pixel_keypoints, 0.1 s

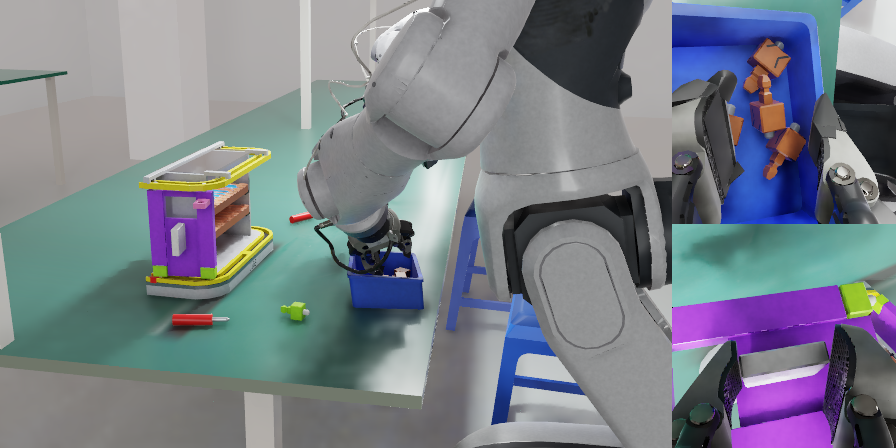R 33 -73 1332, -32 92 -21, -16 -27 -95, 45. L 90 48 1195, 33 41 85, 92 -35 -19, 36. Camera 452, 0 -96 -29

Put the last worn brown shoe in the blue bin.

R540347500519441484518435516 L535465486571510488533528487
